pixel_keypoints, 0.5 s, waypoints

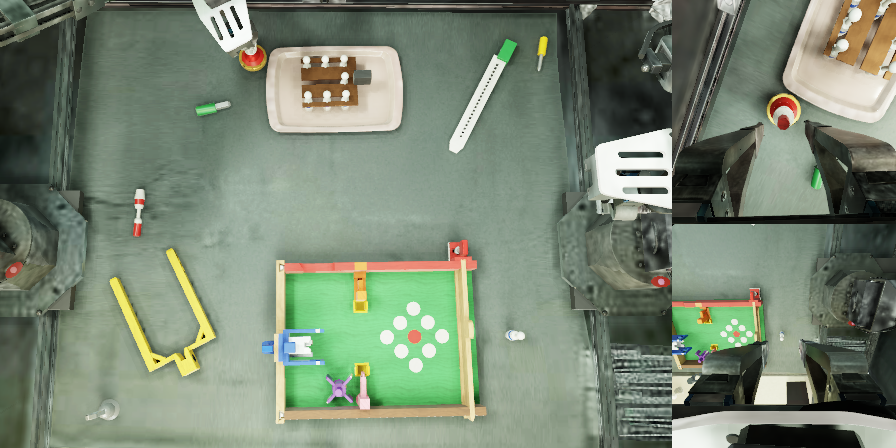R 284 -19 538, -2 19 98, 100 0 2, 29. L -141 -293 823, 23 8 97, 40 90 -16, 35. Camera 858, 2 -18 -98

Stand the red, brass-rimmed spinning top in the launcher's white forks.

R860421500757472500809472500 L377165518418244515404196516
